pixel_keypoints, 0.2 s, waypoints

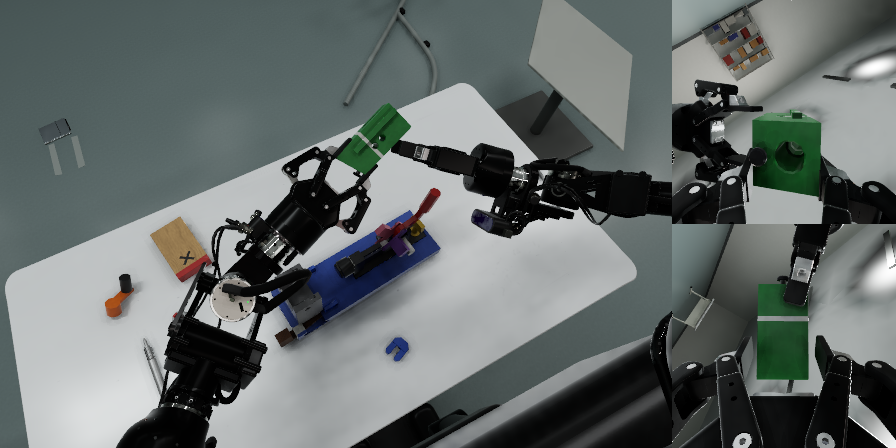R 96 -113 666, -97 -23 -10, 5 21 -98, 61. L 33 -98 655, 67 -73 14, -71 -68 -17, 49. Camera 847, 0 -45 -89

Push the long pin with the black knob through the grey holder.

R644417502564386505576391499 L467489500516390505529410494
